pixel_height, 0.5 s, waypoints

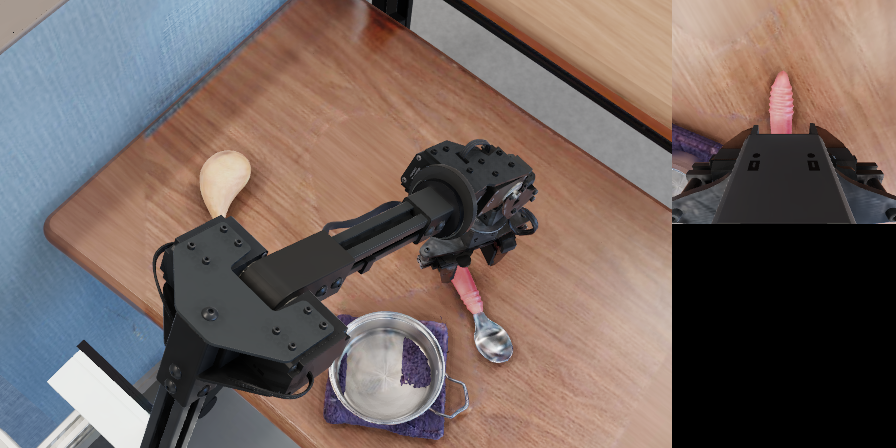R 116 808 330, -3 100 -1, 93 3 37, 35. Camera 855, 0 91 41, 100 0 0

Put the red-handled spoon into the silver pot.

R458272017502496498501
